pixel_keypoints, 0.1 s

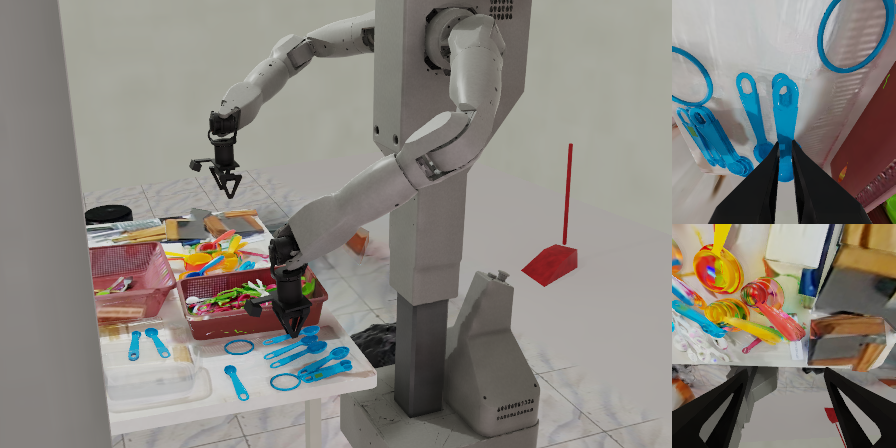R -334 -102 2301, 0 94 35, -37 -32 87, 89. L -101 250 1745, 4 92 38, -44 -33 84, 14. Base. Head 9 54. Camera 884, 0 -94 -34

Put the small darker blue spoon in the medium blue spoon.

R389393500396459498387442502 L449584498448650495452656502 B500500500
